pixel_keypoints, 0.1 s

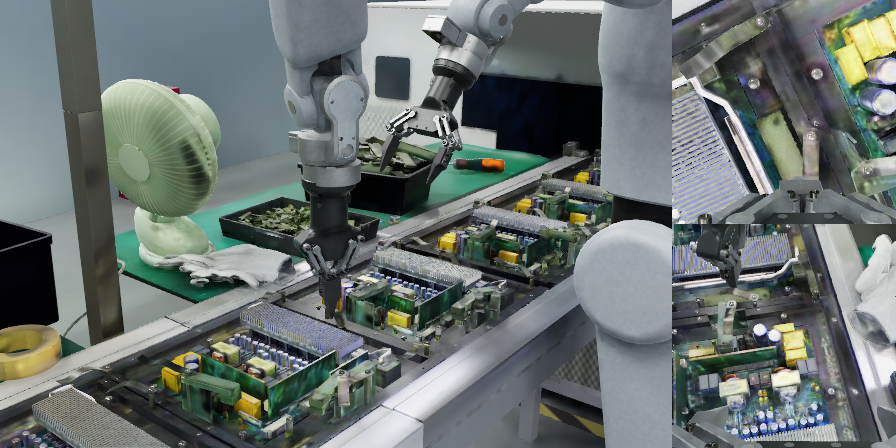R 104 -72 1164, -44 89 -9, -64 -24 73, 102. L -8 120 1017, 1 95 30, 91 -13 40, 0. Camera 449, 0 -95 -31

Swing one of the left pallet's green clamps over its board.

R599330500596443498539420501 L491469475499596477485599477
